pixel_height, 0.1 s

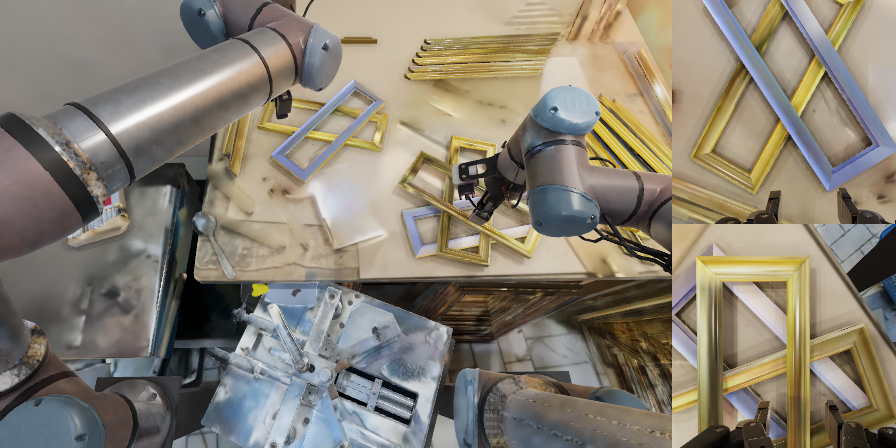R 313 673 321, -1 100 0, -56 0 -83, 48. L -121 607 541, -10 99 -3, 31 0 -95, 47. Camera 750, 1 92 39, 100 -1 0

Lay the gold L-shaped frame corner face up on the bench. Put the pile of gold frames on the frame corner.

R478211074500499500499 L312106082505453492501
